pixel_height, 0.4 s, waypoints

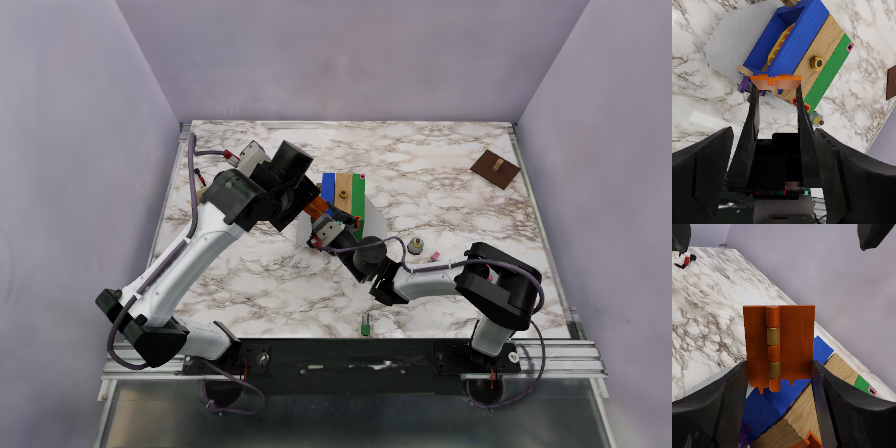R -29 755 462, -62 -10 78, 70 -51 50, 51. L -70 663 429, 8 76 64, 71 -50 50, 66. Camera 951, 1 87 50, 100 -1 0

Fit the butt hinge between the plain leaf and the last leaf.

R317211217506495507459 L301203288500500500501
